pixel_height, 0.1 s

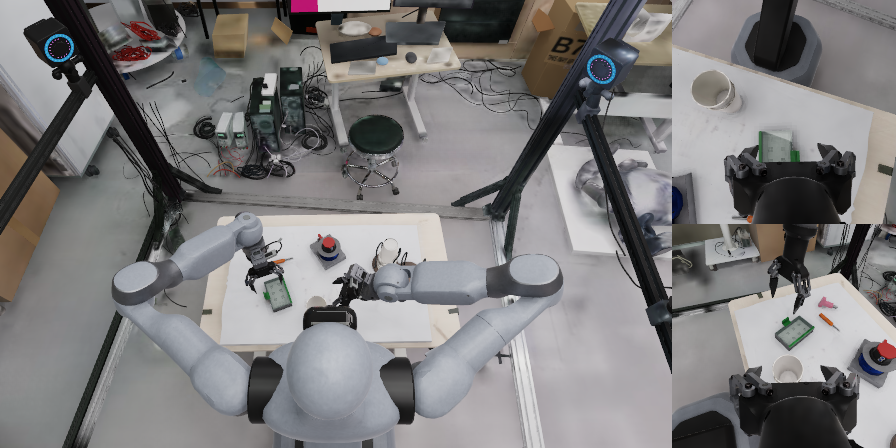R -27 1212 495, -59 78 21, 34 0 94, 89. L -243 1302 559, 9 96 -25, -93 0 -37, 89. Camera 1459, 0 84 54, 100 0 0

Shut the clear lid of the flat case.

done
